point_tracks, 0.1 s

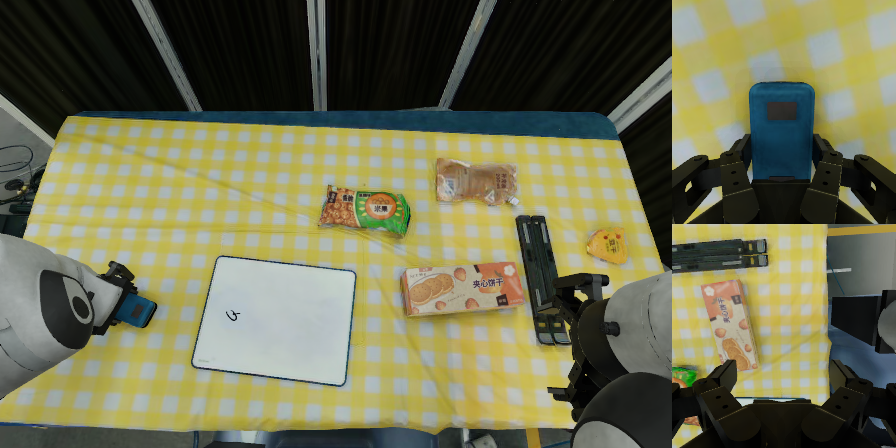R 259 150 435, 0 39 92, -9 92 -38, 85. L -428 161 726, -1 37 93, -35 87 -35, 52. Camera 761, 0 -36 -93
0: (626.9, 339.8, 0.324)
1: (546.7, 304.9, 0.455)
2: (559.2, 397.3, 0.415)
10: (83.4, 293.4, 0.614)
11: (111.6, 322.2, 0.713)
12: (131.7, 288.0, 0.738)

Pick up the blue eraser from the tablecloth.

10: (83.4, 293.3, 0.614)
11: (117.3, 312.3, 0.720)
12: (126.2, 297.1, 0.731)
